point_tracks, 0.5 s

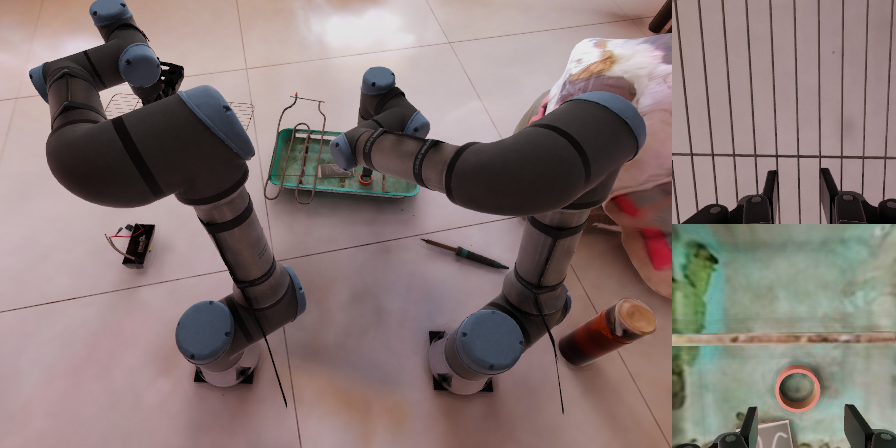R 91 -170 1144, -1 49 87, -10 87 -49, 62. L -462 -277 1062, -1 50 87, -9 86 -50, 32. Camera 985, 1 -49 -87
0: (371.0, 137.9, 1.040)
1: (368.0, 154.9, 1.165)
2: (366.4, 177.3, 1.124)
10: (147.7, 86.3, 0.958)
11: (162.7, 128.9, 1.049)
12: (168.4, 114.9, 1.075)

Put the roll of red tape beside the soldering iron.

0: (370.1, 145.9, 1.068)
1: (367.4, 161.8, 1.193)
2: (365.7, 183.8, 1.152)
10: (147.8, 86.3, 0.958)
11: (164.4, 124.5, 1.057)
12: (166.7, 119.1, 1.067)
